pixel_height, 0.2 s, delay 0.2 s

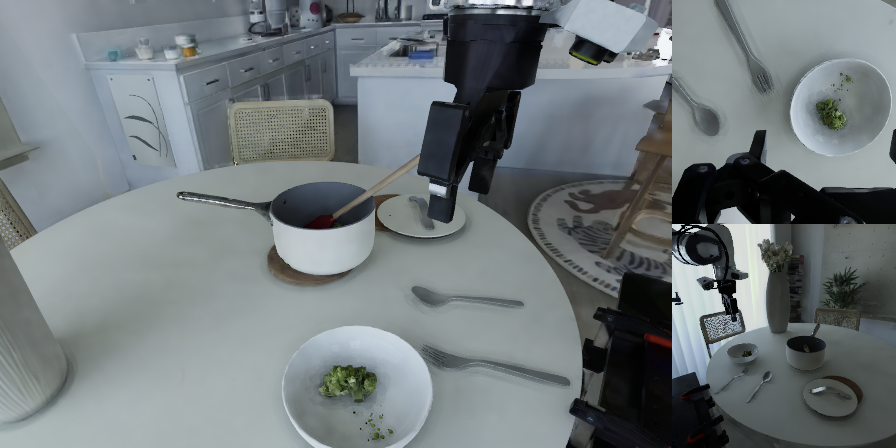R 117 179 338, -7 100 -6, -64 -9 -77, 84. Camera 450, -2 50 87, 100 3 0

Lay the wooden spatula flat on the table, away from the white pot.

R435176274499482490500
